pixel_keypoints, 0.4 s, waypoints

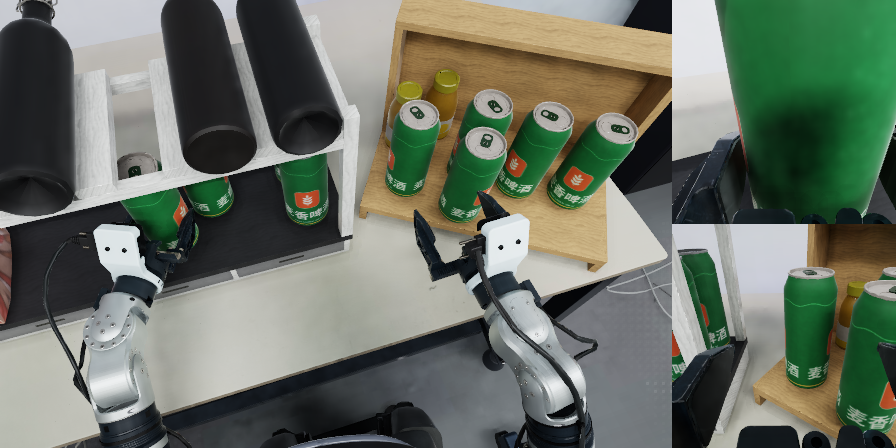R 144 -20 579, -32 -81 49, 95 -27 17, 85. L -233 -13 628, 11 -83 55, 99 7 -8, 66. Camera 681, 0 -50 -87

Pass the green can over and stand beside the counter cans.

R672604519599485535680470519 L286566510329446508276448495
